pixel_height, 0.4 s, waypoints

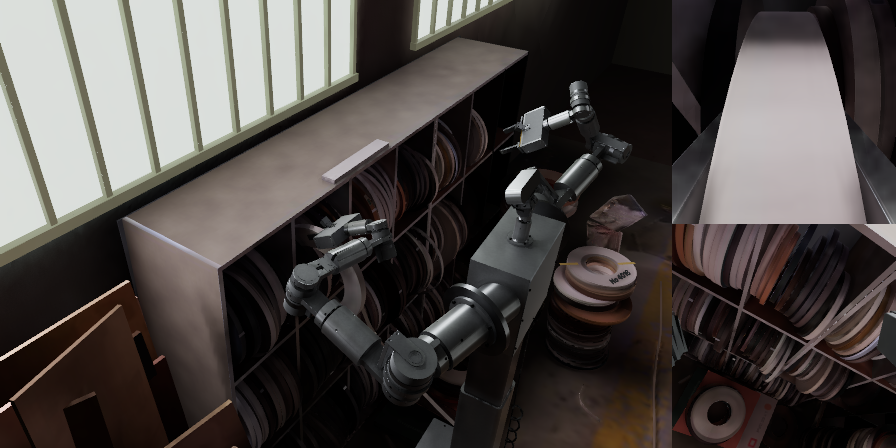R 643 1005 2026, -67 59 45, 25 -39 89, 96. L -76 1188 1668, -70 50 52, 60 1 80, 22. Base. Camera 1587, 0 56 83, 100 0 0

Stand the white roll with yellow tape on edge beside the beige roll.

R506141582 L303235379509498510478 B500500500
